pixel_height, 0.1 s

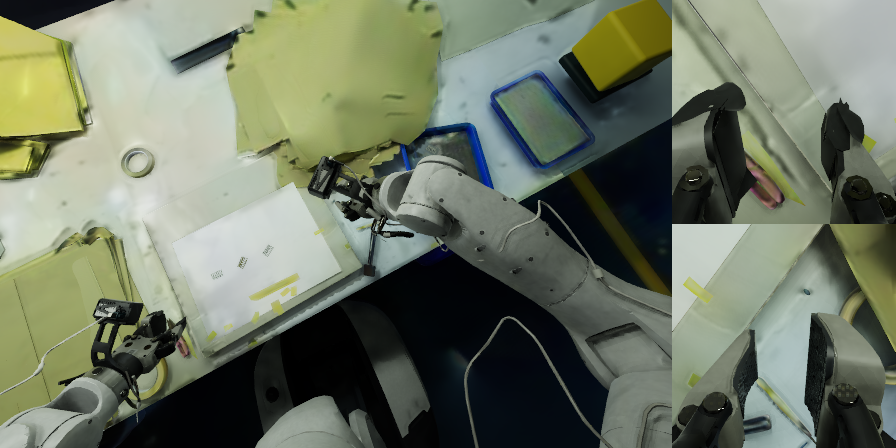R 13 575 165, -53 82 23, 39 0 92, 25. L -361 619 -106, 13 86 50, 99 -10 -8, 36. Camera 713, 0 98 18, 100 0 0

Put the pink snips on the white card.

R342198138500500500499 L167337093490469502499
